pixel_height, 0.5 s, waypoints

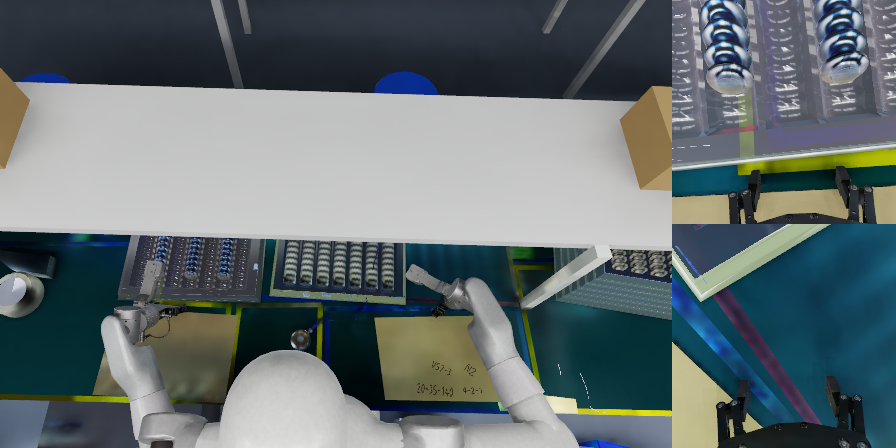R 337 1267 340, -1 97 24, 49 -20 85, 71. L -468 1273 316, 2 91 41, 100 0 -7, 71. Camera 1290, 2 91 42, 100 -2 0

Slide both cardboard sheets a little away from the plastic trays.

R441300020500499500500 L170306011502499500500
